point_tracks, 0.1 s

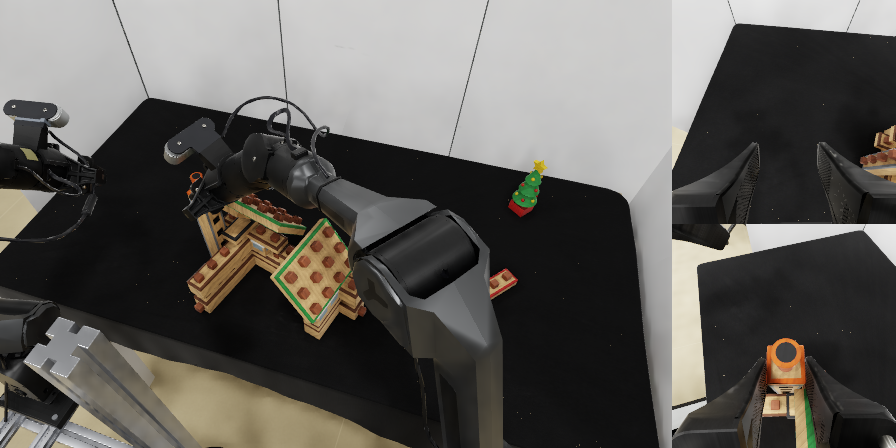R -206 -51 723, -61 13 78, 54 -65 53, 31. L -399 -79 725, 10 -4 99, 99 11 -9, 49. Camera 736, 0 -63 -77
0: (239.0, 175.7, 0.629)
1: (193.8, 201.7, 0.709)
2: (216.1, 182.0, 0.736)
10: (25.3, 167.6, 0.606)
11: (104.2, 176.4, 0.722)
12: (63.5, 172.0, 0.728)

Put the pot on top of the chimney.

0: (241.9, 188.4, 0.646)
1: (206.5, 211.1, 0.735)
2: (215.0, 203.4, 0.746)
10: (25.2, 167.4, 0.606)
11: (104.2, 176.3, 0.722)
12: (63.3, 171.9, 0.728)
